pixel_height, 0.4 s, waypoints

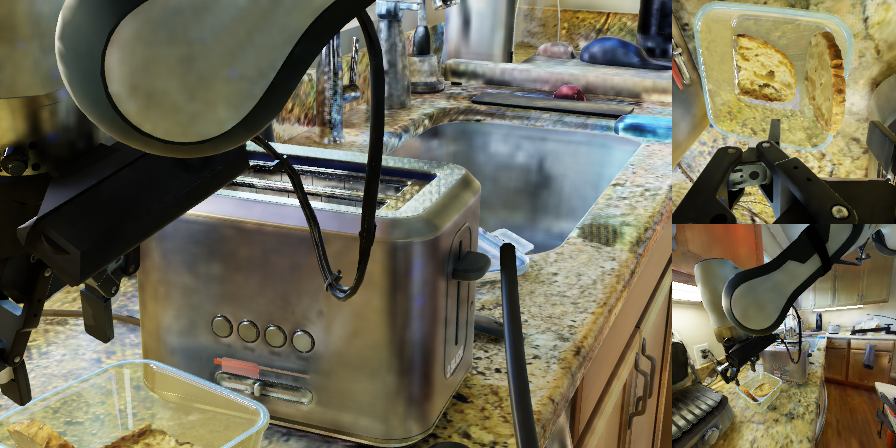R -178 304 604, -5 96 29, -57 21 -80, 69. Camera 444, 0 33 94, 100 0 0

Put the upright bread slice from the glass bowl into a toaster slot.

R067414096500500500506
